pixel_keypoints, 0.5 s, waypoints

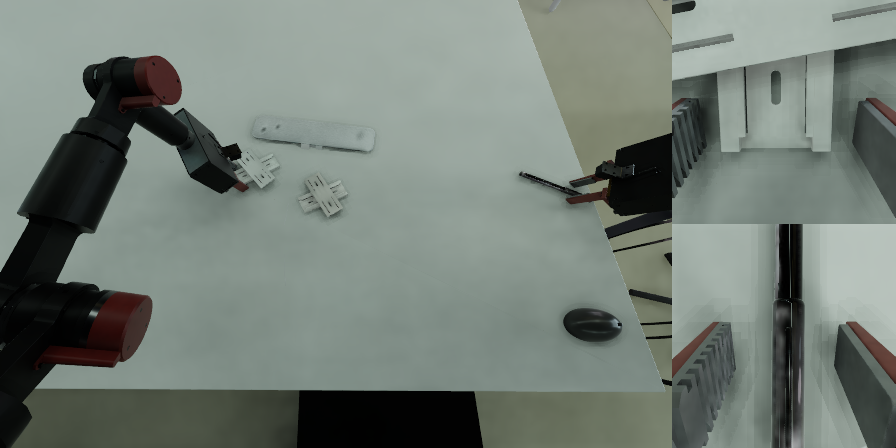R 537 -73 611, -38 15 91, 44 -84 32, 39. L -229 -109 631, 22 24 95, 51 80 -32, 57. Camera 561, 0 -37 -93

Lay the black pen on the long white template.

R813428508736466508739439504 L366393500408450499394410502
